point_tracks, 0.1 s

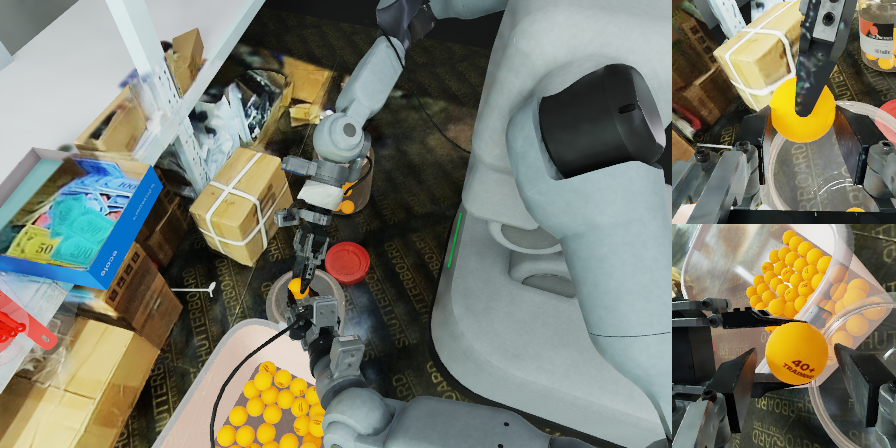R -72 119 802, -26 96 8, -37 -17 91, 53. L -73 130 801, -35 -52 78, 92 -4 39, 37. Camera 1023, 0 -57 -82
0: (314.7, 225.7, 0.792)
1: (304.7, 290.4, 0.768)
2: (294.0, 279.0, 0.835)
10: (318.4, 335.0, 0.707)
11: (312.9, 288.9, 0.812)
12: (284.9, 292.0, 0.790)

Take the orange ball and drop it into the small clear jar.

0: (314.6, 228.8, 0.794)
1: (304.0, 292.9, 0.773)
2: (294.4, 282.3, 0.833)
10: (318.6, 335.0, 0.707)
11: (311.9, 289.1, 0.811)
12: (286.2, 291.9, 0.791)
